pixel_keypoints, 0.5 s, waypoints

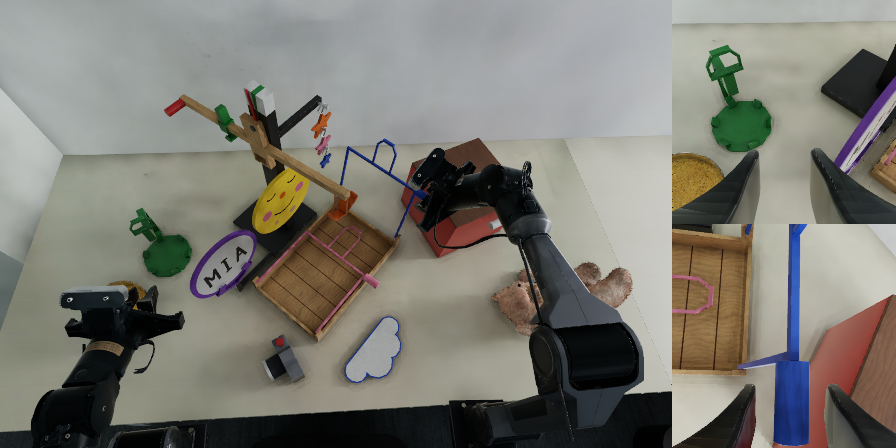R 186 -51 797, -30 4 95, 63 -74 23, 35. L -319 117 643, -8 -45 89, 100 -5 6, 24. Camera 895, 2 -48 -88

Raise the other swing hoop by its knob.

R647468413595493424614458427 L277685500320604500297607500
